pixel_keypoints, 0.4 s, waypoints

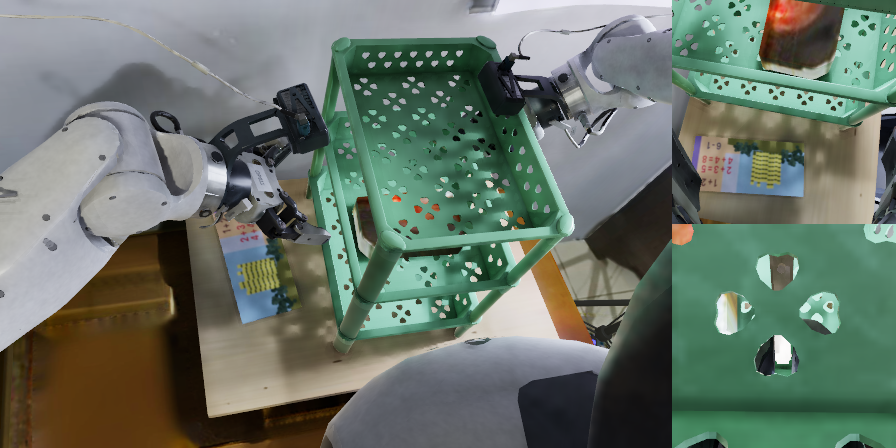R 179 -111 824, -83 39 39, -18 -86 48, 9. L -31 -33 677, 68 6 73, 38 82 -42, 116. Camera 858, 15 -50 -85

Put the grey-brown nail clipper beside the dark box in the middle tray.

R699332506621398507617381502 L393442500497532499453391501
